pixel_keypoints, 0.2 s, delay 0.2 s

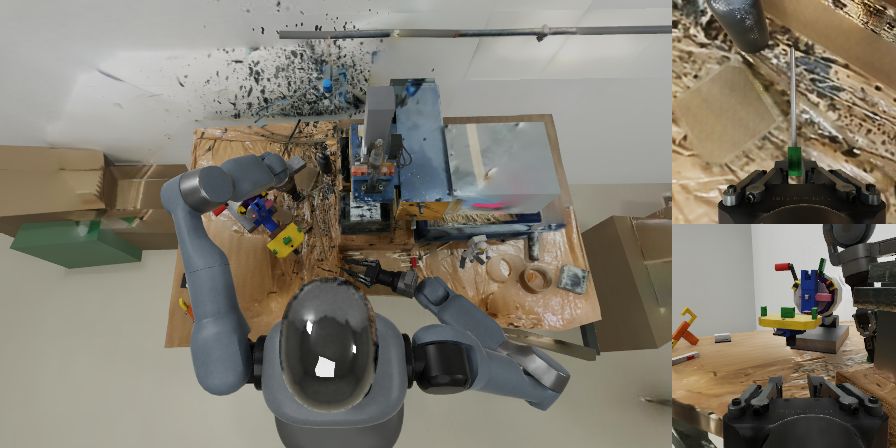R 23 132 1241, -92 -26 29, 35 -87 34, 27. L -132 -94 1398, 20 23 95, 57 76 -30, 14. Camera 1283, -1 -36 -93

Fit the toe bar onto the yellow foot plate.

R545579498508572498513553498 L455446500466465502463459498
